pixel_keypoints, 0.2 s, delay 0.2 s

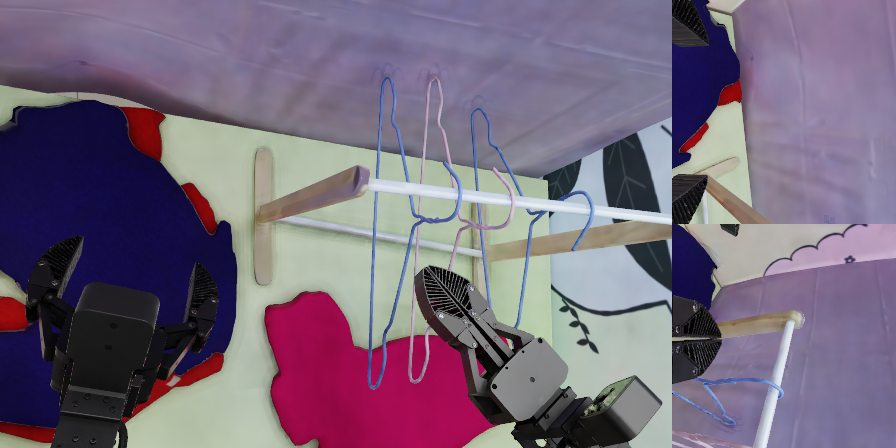R 95 56 582, -63 -75 19, 75 -53 39, 0. L -195 26 568, -6 -64 76, 93 25 28, 105. Camera 923, 34 -20 -92

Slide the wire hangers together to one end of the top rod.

R655714494567584490581567490
